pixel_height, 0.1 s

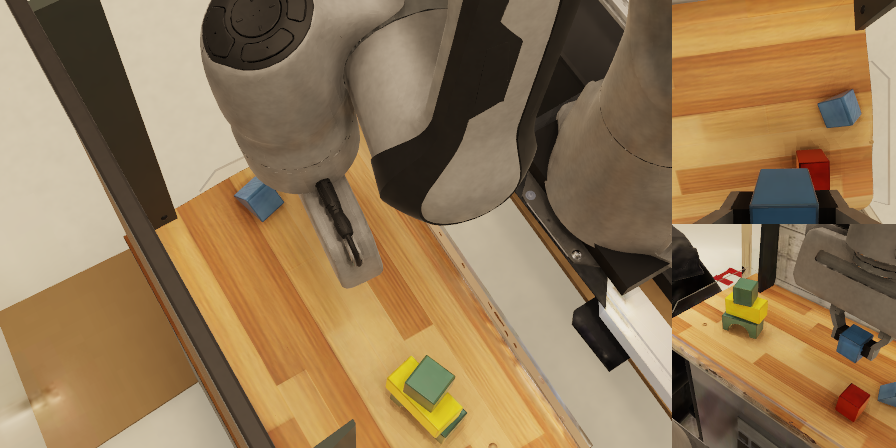R -12 760 363, 12 99 6, -40 -1 92, 29. Camera 851, 0 91 41, 100 0 0

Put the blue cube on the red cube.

R330176057499505499497
